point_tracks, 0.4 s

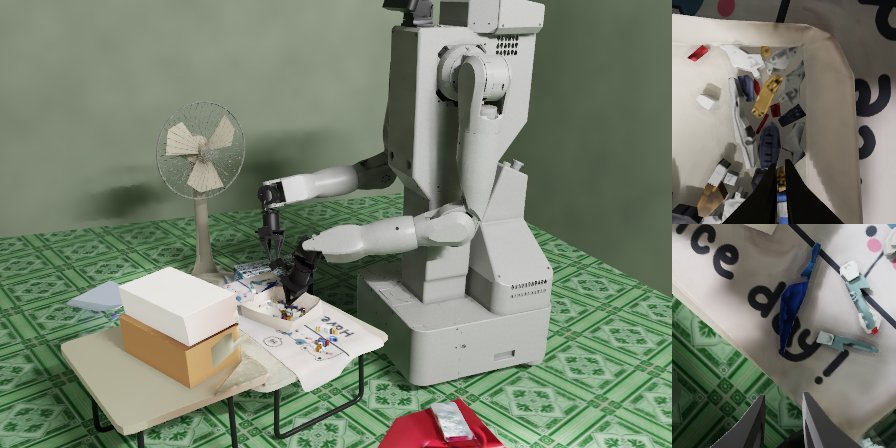R -212 110 2161, 7 100 2, -98 7 16, 23. L -147 244 2003, -33 79 51, 54 -29 79, 6. Camera 940, 0 -94 -34
0: (271.1, 221.0, 2.158)
1: (279.8, 255.8, 2.157)
2: (267.7, 256.6, 2.164)
10: (300.9, 272.6, 1.942)
11: (291.8, 299.6, 2.013)
12: (286.9, 302.8, 1.993)

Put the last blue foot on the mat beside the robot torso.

0: (271.1, 221.1, 2.159)
1: (279.9, 255.8, 2.157)
2: (267.7, 256.6, 2.164)
10: (300.7, 266.9, 1.932)
11: (291.2, 294.5, 2.002)
12: (287.1, 297.1, 1.985)
